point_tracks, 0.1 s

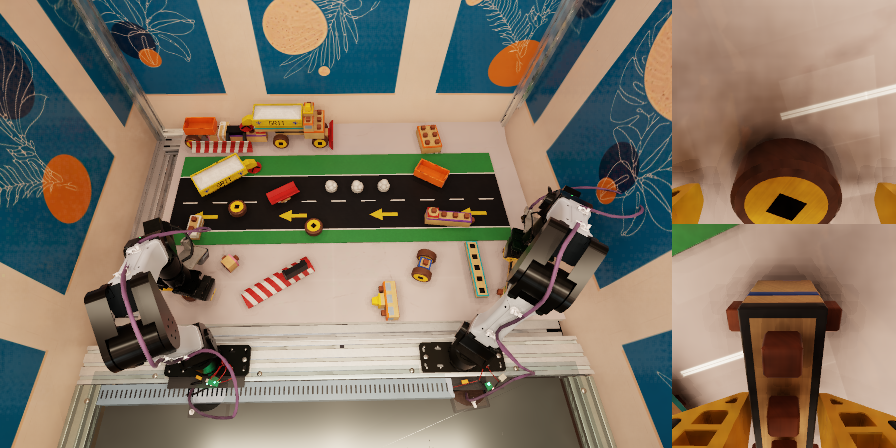R 479 94 975, -1 52 85, 94 29 -17, 31. L -379 172 966, 1 51 86, 97 20 -13, 85. Camera 943, 0 -50 -87
0: (539.8, 237.1, 0.873)
1: (508.0, 256.6, 0.979)
2: (527.8, 262.6, 0.971)
10: (172.9, 271.6, 0.863)
11: (209.2, 294.6, 0.959)
12: (172.3, 285.6, 0.973)

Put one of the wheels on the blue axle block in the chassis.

0: (539.8, 237.1, 0.873)
1: (514.0, 258.4, 0.977)
2: (521.7, 260.8, 0.973)
10: (172.8, 272.3, 0.864)
11: (209.0, 295.3, 0.961)
12: (171.7, 286.2, 0.974)
